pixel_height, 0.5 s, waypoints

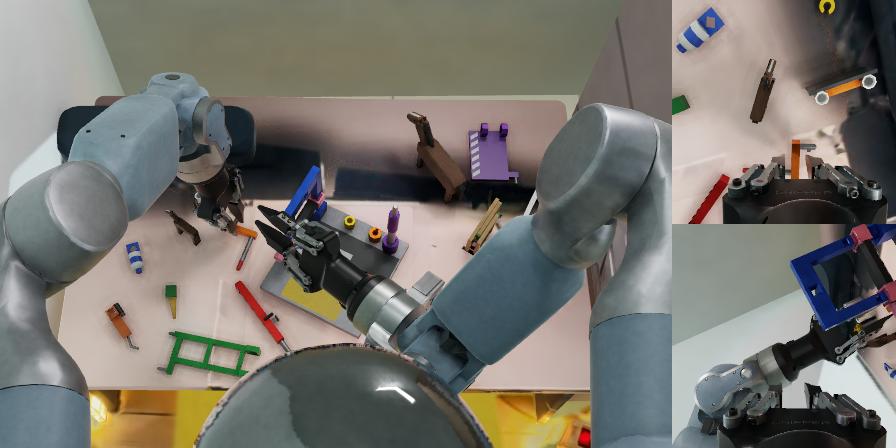R -95 1006 493, -74 11 66, -21 90 -38, 24. L -154 1193 571, 17 98 -6, 33 0 94, 24. Camera 1215, 0 90 43, 100 0 0

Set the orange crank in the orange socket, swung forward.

R263218209500500500501 L238228014500501500476
